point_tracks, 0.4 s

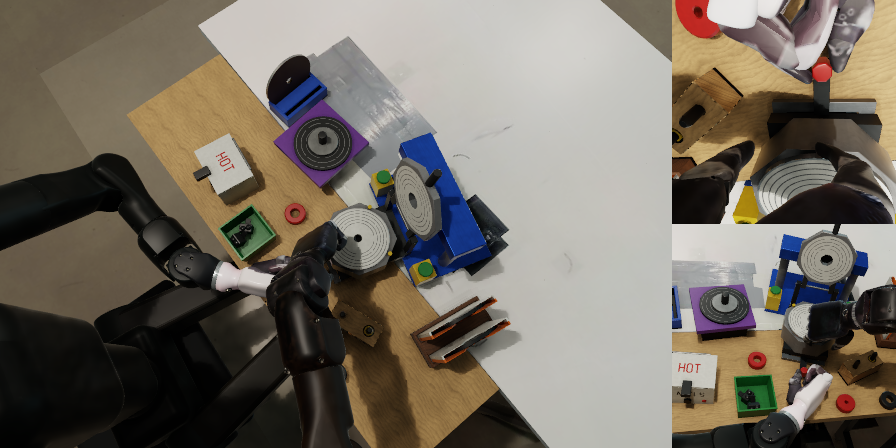R -17 74 842, 22 38 90, -27 -86 43, 43, tips -19 78 183, -19 136 191, -27 87 128, -44 92 126, -64 97 121. L -60 80 903, 73 -54 41, 66 72 -22, 18, tips -2 105 163, -4 149 168, 13 111 115, 30 104 112, 46 110 111. Camera 917, -1 -27 -96
0: (309.0, 242.1, 0.734)
1: (331.4, 279.8, 0.828)
2: (322.5, 249.1, 0.855)
3: (-0.019, 0.078, 0.183)
4: (-0.019, 0.136, 0.191)
5: (-0.027, 0.087, 0.128)
6: (-0.044, 0.092, 0.126)
7: (-0.064, 0.097, 0.121)
10: (257.2, 301.8, 0.853)
11: (312.1, 271.8, 0.899)
12: (299.7, 257.6, 0.907)
13: (-0.002, 0.105, 0.163)
14: (-0.004, 0.149, 0.168)
15: (0.013, 0.111, 0.115)
16: (0.030, 0.104, 0.112)
17: (0.046, 0.110, 0.111)

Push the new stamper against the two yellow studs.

0: (315.3, 239.4, 0.732)
1: (337.6, 279.2, 0.825)
2: (327.7, 245.2, 0.855)
10: (257.2, 301.8, 0.853)
11: (309.2, 268.4, 0.901)
12: (302.6, 260.9, 0.905)
